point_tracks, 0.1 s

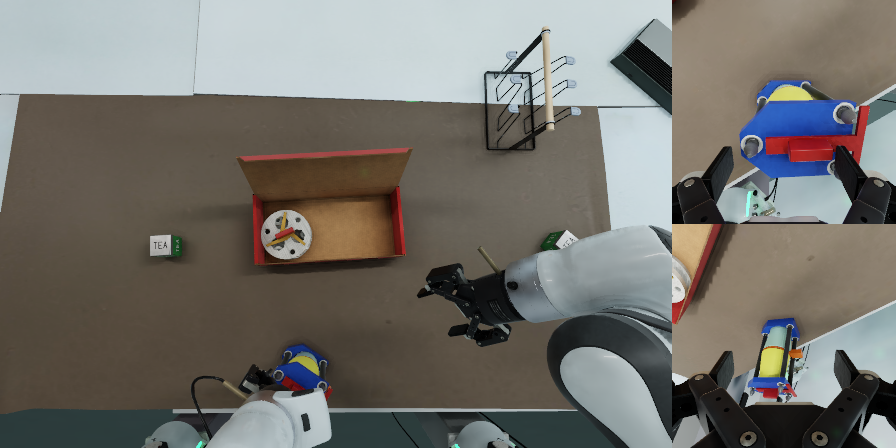R 178 161 611, -52 37 77, 63 78 4, 87. L -89 310 640, 4 18 98, 84 53 -13, 88. Camera 882, 2 -15 -99
0: (492.6, 299.5, 0.519)
1: (416.3, 290.1, 0.609)
2: (452.7, 335.6, 0.614)
10: (275.4, 410.3, 0.522)
11: (312.4, 404.6, 0.633)
12: (265.7, 370.8, 0.647)

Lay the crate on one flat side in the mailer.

0: (492.3, 299.6, 0.519)
1: (416.1, 290.0, 0.610)
2: (452.5, 335.7, 0.614)
10: (277.5, 409.4, 0.526)
11: (314.0, 403.7, 0.637)
12: (267.5, 370.1, 0.651)
